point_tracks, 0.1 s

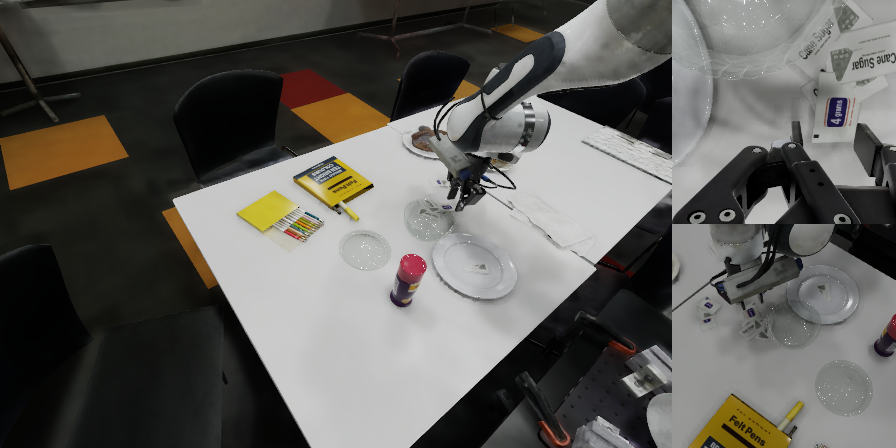R 318 -59 903, -7 70 71, -21 -71 67, 44. Camera 618, 7 -69 -72
0: (471.9, 164.8, 0.818)
1: (461.2, 210.1, 0.882)
2: (450.4, 194.0, 0.925)

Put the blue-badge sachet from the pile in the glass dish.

0: (467.7, 168.4, 0.837)
1: (457.5, 212.2, 0.903)
2: (447.1, 196.3, 0.945)
